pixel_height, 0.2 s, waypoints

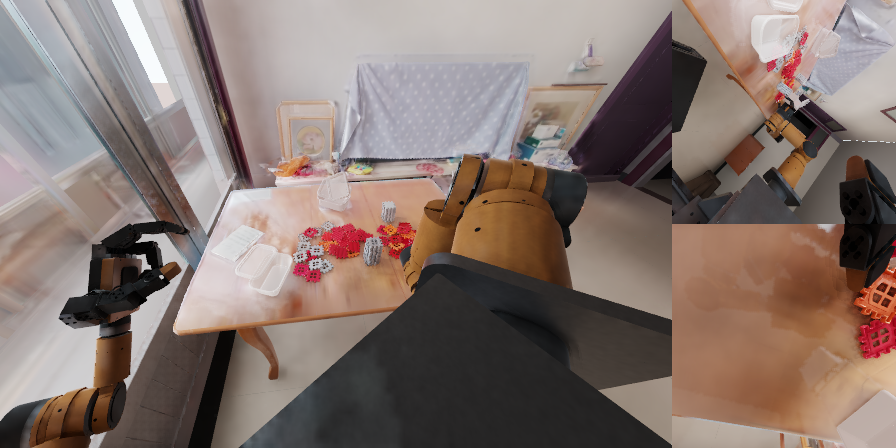R 408 652 594, 2 99 16, -22 17 -96, 69, tips -94 -71 151, -117 -142 155, -93 -160 152, -37 -90 42, -19 -109 35. L -334 351 302, 97 -2 26, -26 -10 96, 69, tips -93 70 152, -117 143 154, -92 160 151, -37 91 42, -18 109 35. Base. Head -38 42. Camera 679, 0 66 75, 100 0 0

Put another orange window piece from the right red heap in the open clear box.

R436248021502500498499t500500500m500500500r500500500l500500500 L177253328500500500499i500500500m500500500r500500500l500500500 B500500500
